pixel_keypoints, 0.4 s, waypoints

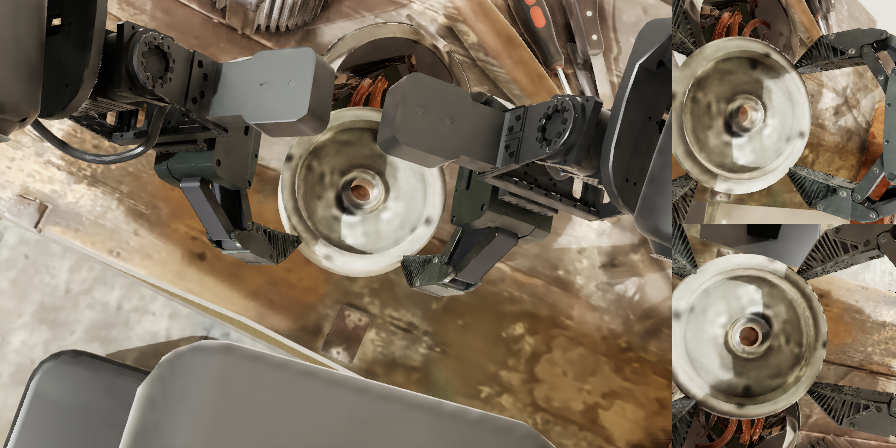R 61 -15 761, -43 11 89, 22 -95 22, 95. L -16 -30 755, 53 25 81, -12 97 -22, 95. Camera 840, 17 -19 -97

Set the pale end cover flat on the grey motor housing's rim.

R667348512569484509593298508 L431287506508459505525277502
